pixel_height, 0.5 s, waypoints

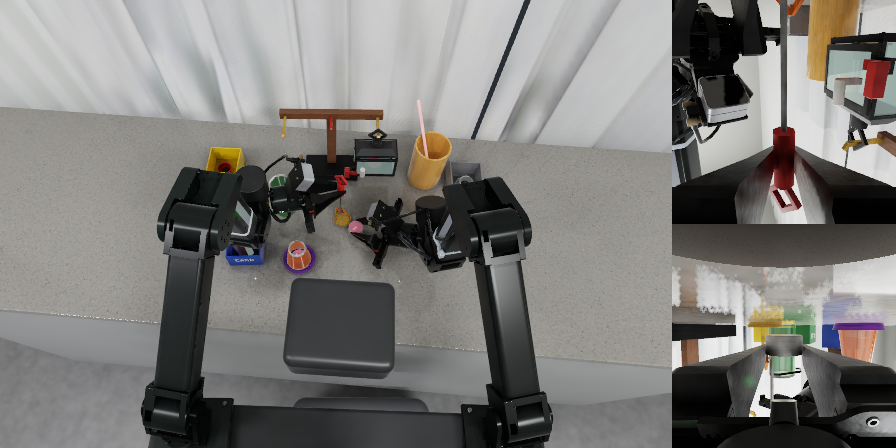R 54 891 437, -87 37 33, -36 0 -93, 33. L 10 773 469, 98 0 20, -20 0 98, 15. Camera 920, 0 89 45, 100 0 0

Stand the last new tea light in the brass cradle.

R363223028501506500493 L340190147500500500485
